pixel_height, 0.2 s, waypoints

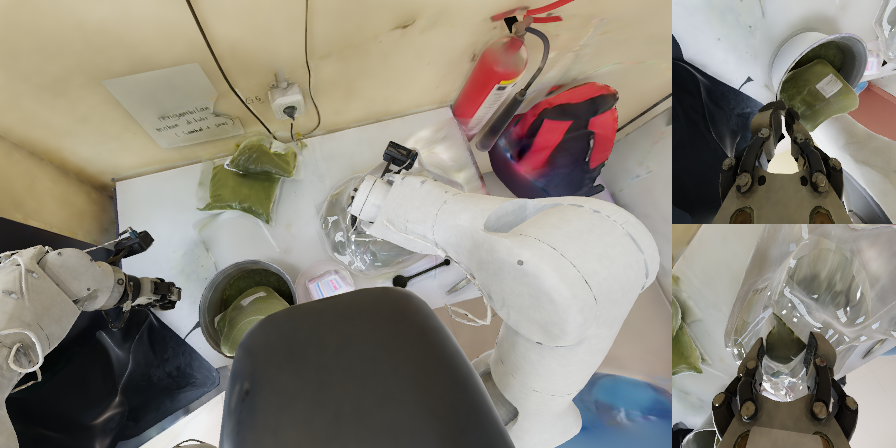R 128 771 286, 18 90 40, 90 1 -43, 57. L -346 729 48, 32 95 -2, 93 -31 22, 0. Camera 951, 0 96 27, 100 0 0

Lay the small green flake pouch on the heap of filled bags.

R388203157499500499459 L175296222500500500500
